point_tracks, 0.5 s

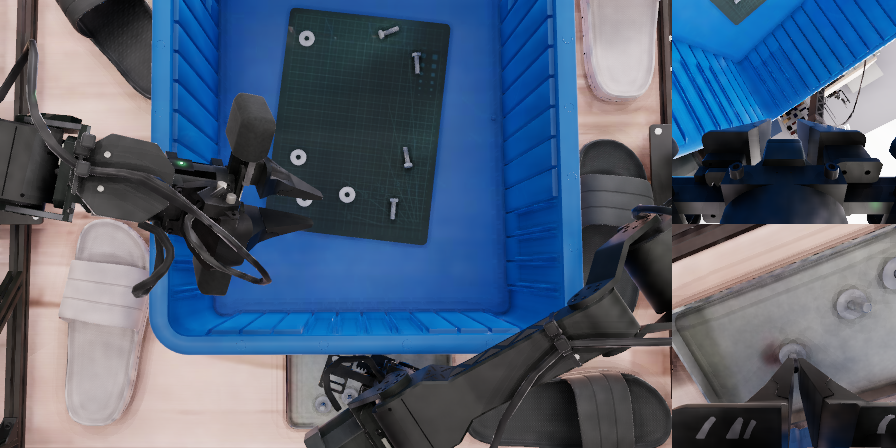R 71 198 816, 0 11 99, -94 -33 4, 3. L -30 -16 618, 91 11 41, 31 -82 -48, 27. Camera 861, -2 -6 -100
0: (401.1, 394.5, 0.697)
1: (400.6, 383.3, 0.815)
2: (383.3, 377.1, 0.816)
10: (179.2, 191.4, 0.569)
11: (312.4, 186.4, 0.607)
12: (298.2, 227.3, 0.629)

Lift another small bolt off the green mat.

0: (401.4, 393.6, 0.699)
1: (404.6, 383.4, 0.818)
2: (379.7, 374.6, 0.819)
10: (179.2, 191.4, 0.569)
11: (312.5, 185.9, 0.607)
12: (298.0, 227.7, 0.630)
